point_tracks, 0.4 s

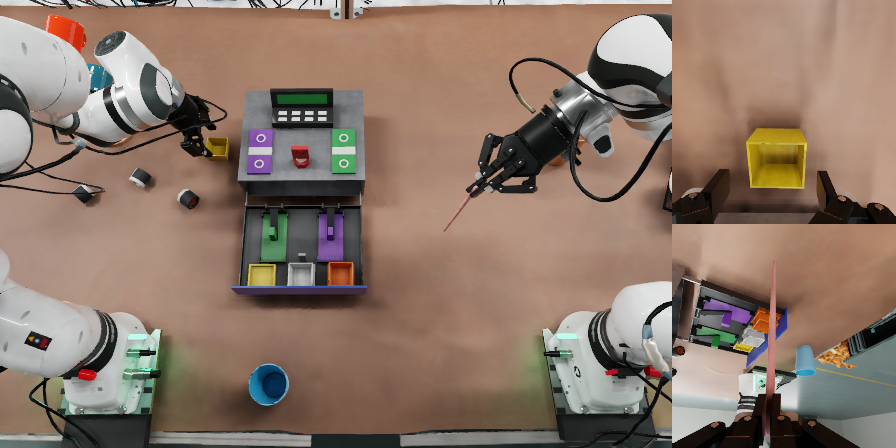R 248 -60 785, -67 58 46, 50 81 -30, 7. L -320 -210 1123, 27 35 90, 2 -94 35, 75. Camera 1033, -1 -36 -93
0: (533.9, 145.6, 0.729)
1: (470.5, 184.2, 0.789)
2: (479.5, 196.2, 0.781)
10: (183.9, 115.1, 1.015)
11: (213.2, 126.0, 1.140)
12: (208.8, 158.1, 1.107)

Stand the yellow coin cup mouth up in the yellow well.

0: (533.8, 145.5, 0.729)
1: (471.6, 185.7, 0.788)
2: (478.2, 194.5, 0.782)
10: (186.4, 117.7, 1.026)
11: (215.2, 128.2, 1.150)
12: (211.0, 159.9, 1.117)
